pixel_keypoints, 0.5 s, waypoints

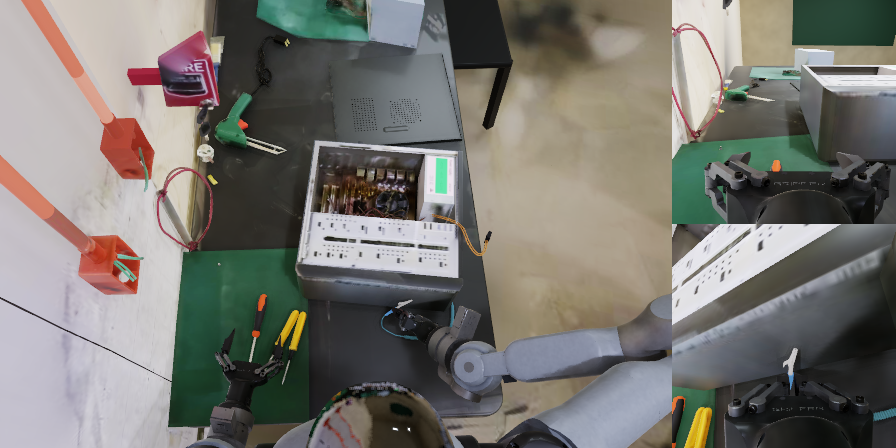R 141 202 1215, -41 -21 89, 82 34 46, 7. L -172 237 1133, 15 -74 66, 99 12 -8, 102. Camera 1236, -1 -44 -90

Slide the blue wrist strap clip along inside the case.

R590657482558661484565661481
